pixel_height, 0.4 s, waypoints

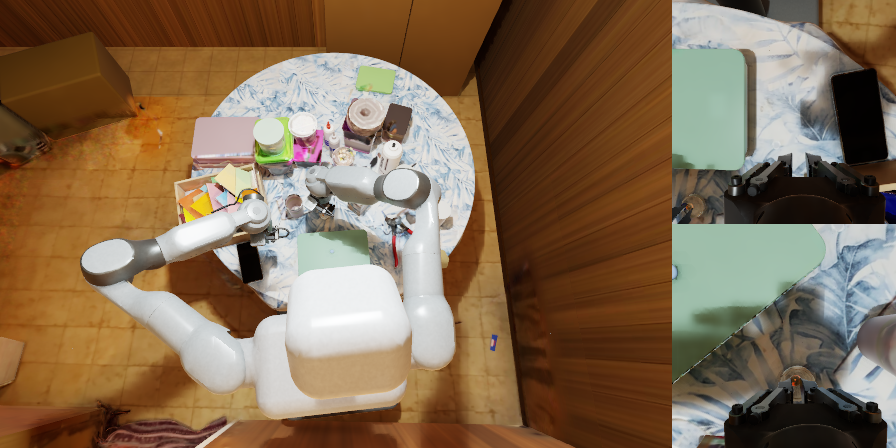R -65 1325 486, 0 100 0, -84 0 55, 11. L -246 1207 339, 0 100 -1, -99 0 -11, 16. Camera 1360, -1 95 32, 100 1 0

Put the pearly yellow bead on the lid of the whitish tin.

R324215023500501500515 L271242154500500499501
